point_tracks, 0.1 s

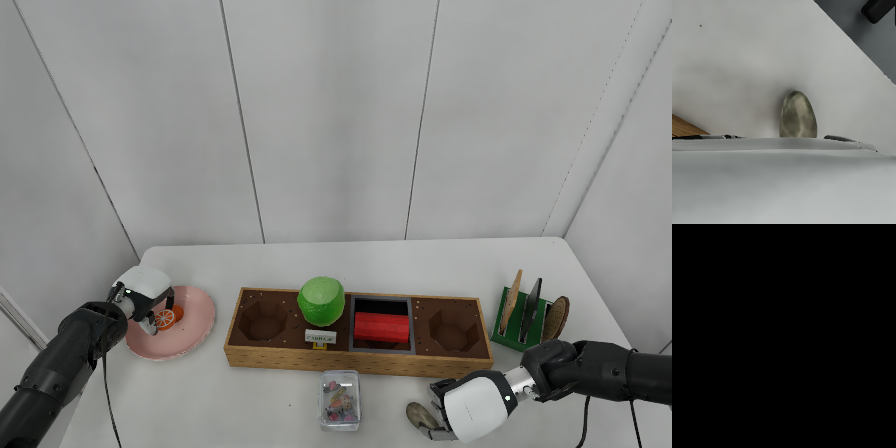R 189 351 762, -20 53 82, -76 44 -47, 63, tips -63 111 176, -56 196 166, -41 122 106, -58 127 97, -85 124 93. L -381 206 891, -13 71 69, 23 -65 72, 50, tips -5 118 188, -5 187 182, 5 124 115, 24 129 113, 45 130 116. Camera 834, -1 -74 -68
0: (467.2, 401.0, 0.664)
1: (451.1, 398.2, 0.782)
2: (422.5, 427.5, 0.742)
3: (-0.063, 0.111, 0.176)
4: (-0.056, 0.196, 0.166)
5: (-0.041, 0.122, 0.106)
6: (-0.058, 0.127, 0.097)
7: (-0.085, 0.124, 0.093)
10: (150.8, 285.0, 0.809)
11: (169.4, 305.9, 0.916)
12: (152.2, 332.2, 0.866)
13: (-0.005, 0.118, 0.188)
14: (-0.005, 0.187, 0.182)
15: (0.005, 0.124, 0.115)
16: (0.024, 0.129, 0.113)
17: (0.045, 0.130, 0.116)

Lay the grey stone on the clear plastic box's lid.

0: (467.1, 400.8, 0.663)
1: (452.1, 397.0, 0.783)
2: (421.3, 428.4, 0.741)
4: (-0.056, 0.195, 0.166)
10: (150.9, 284.8, 0.808)
11: (163.8, 314.4, 0.898)
12: (158.9, 322.0, 0.884)
13: (-0.005, 0.117, 0.188)
14: (-0.005, 0.188, 0.182)
